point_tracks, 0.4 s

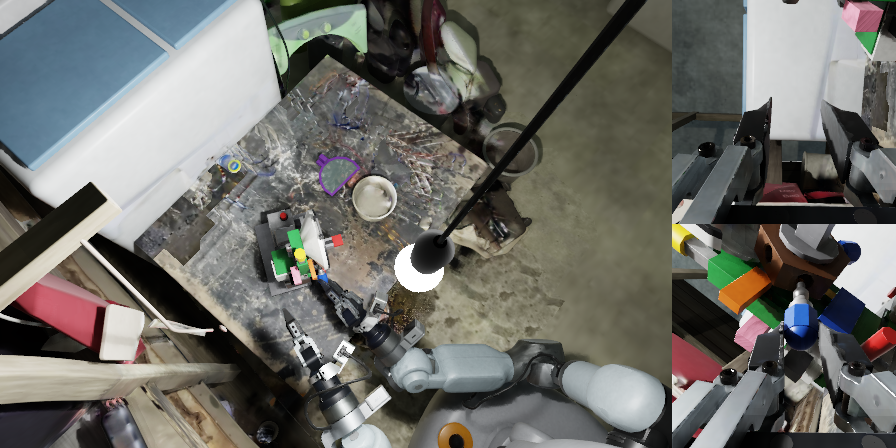R -28 128 956, -70 -71 -9, 17 -28 94, 20. L -98 181 844, -53 -80 28, 2 33 95, 31. Camera 1099, 0 -33 -94
0: (360.2, 317.0, 0.966)
1: (322.1, 284.0, 0.937)
2: (325.5, 276.9, 0.974)
10: (318.1, 367.5, 0.810)
11: (288.9, 315.5, 0.868)
12: (285.7, 312.4, 0.820)

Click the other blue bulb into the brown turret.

0: (359.6, 314.7, 0.965)
1: (322.7, 279.4, 0.946)
2: (324.5, 275.9, 0.965)
10: (318.1, 367.5, 0.810)
11: (288.8, 315.5, 0.868)
12: (285.6, 312.4, 0.820)
